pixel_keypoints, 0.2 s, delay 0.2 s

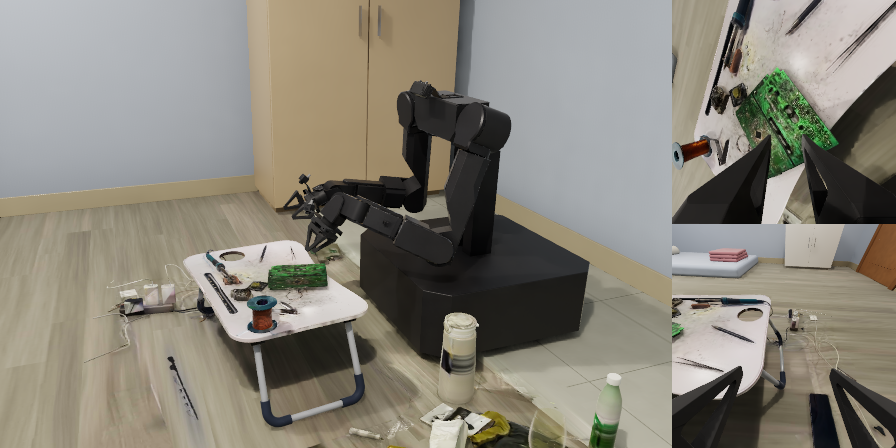R -160 -44 2196, -87 45 -17, -35 -35 87, 99. L -74 74 1887, -56 80 20, 50 14 86, 35. Camera 798, 0 -94 -34

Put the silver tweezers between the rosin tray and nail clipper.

R485459501460490501451473501 L477481536471530539458528552
